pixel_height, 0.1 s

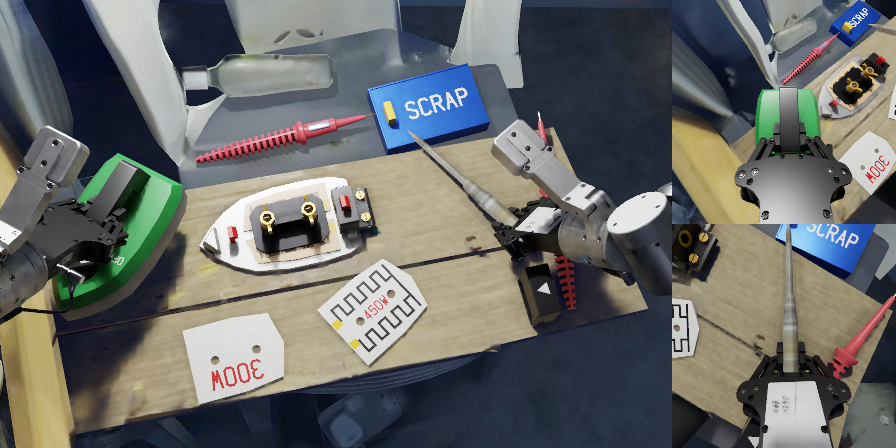R 202 1036 360, -36 85 39, 73 0 68, 18. L -243 928 332, 33 71 62, 89 0 -46, 22. Camera 1119, 0 95 33, 100 0 0

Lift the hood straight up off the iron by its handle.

R512226079499501499482 L103214191500500500478
